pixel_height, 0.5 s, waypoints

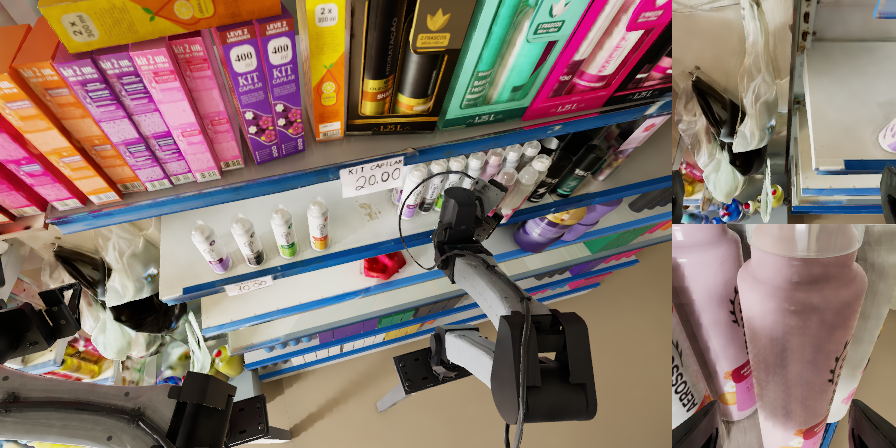R 345 624 462, 68 27 68, 71 -1 -70, 63. L -426 453 169, -21 56 80, 96 -1 26, 98. Camera 707, 0 84 54, 100 0 0

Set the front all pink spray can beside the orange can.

R489201082500506500501 L035298253
